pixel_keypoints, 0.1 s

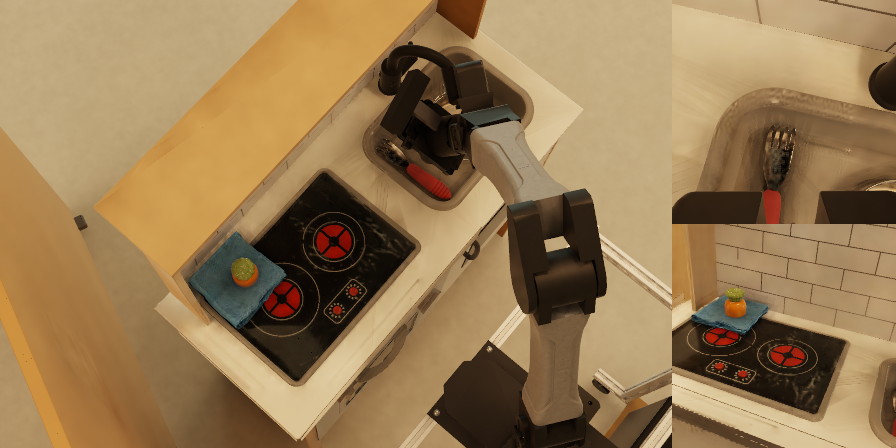R 143 -101 1523, -47 1 88, 45 -86 25, 5. Camera 1481, 0 -29 -96

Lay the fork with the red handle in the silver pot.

R639398502589421502597397503
